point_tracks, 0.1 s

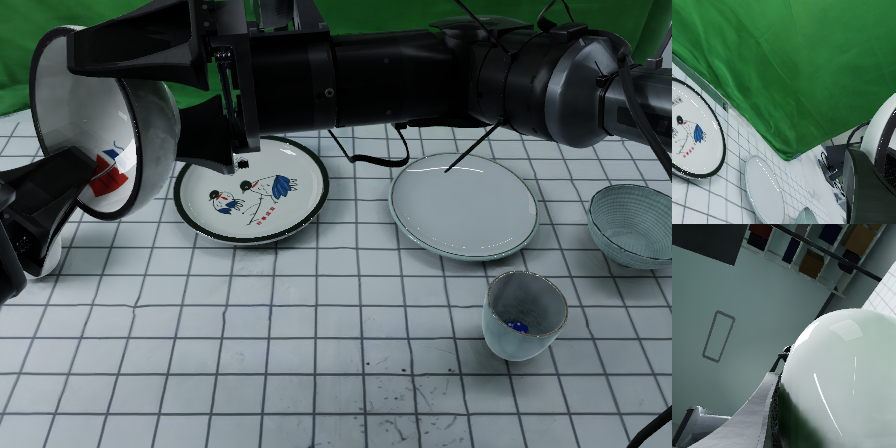R -128 -75 340, -99 12 -12, -8 28 96, 96. L -174 -32 369, 42 -66 63, 47 -43 -77, 10. Camera 505, 1 -67 -74
0: (319.7, 82.2, 0.354)
1: (90.2, 42.9, 0.284)
2: (145.2, 140.7, 0.395)
10: (-95.9, 314.8, 0.294)
11: (71.0, 163.0, 0.357)
12: (66.2, 186.1, 0.380)

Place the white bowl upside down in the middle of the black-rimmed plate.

0: (321.2, 81.6, 0.353)
1: (103.6, 65.6, 0.302)
2: (138.9, 128.5, 0.374)
10: (-96.3, 315.0, 0.294)
11: (72.0, 154.1, 0.349)
12: (64.1, 194.0, 0.389)
